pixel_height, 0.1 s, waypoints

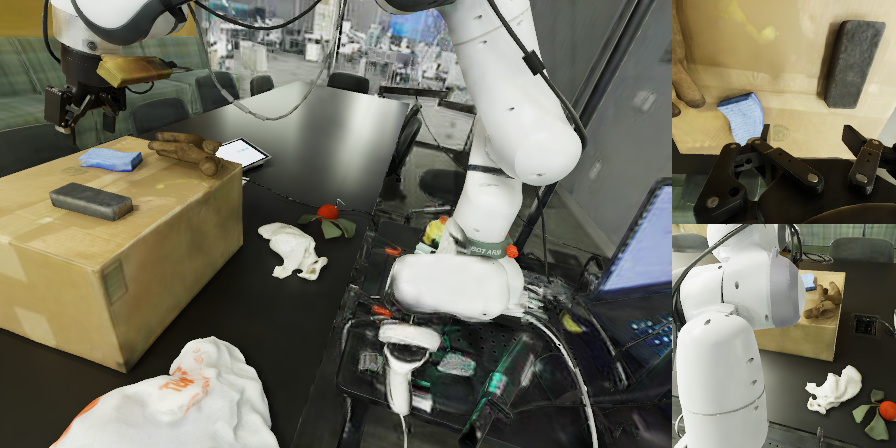R -437 260 614, -24 97 3, -18 -2 -98, 88. Camera 629, 8 53 84, 99 -14 0

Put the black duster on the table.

R090146378498501488500
